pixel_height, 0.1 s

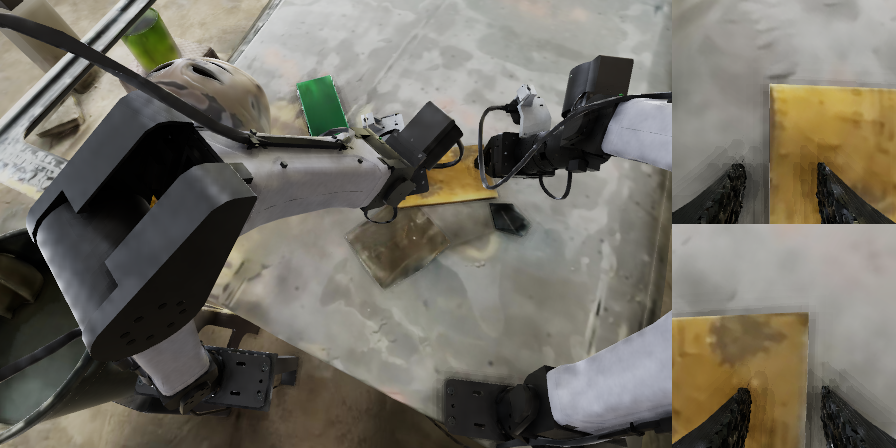R 247 530 322, -30 87 39, 95 29 10, 42. L 74 529 299, 14 85 51, 97 -22 9, 42. Camera 552, -6 93 37, 100 6 0

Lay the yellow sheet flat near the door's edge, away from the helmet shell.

R475170020495494507501 L412173033502504490499
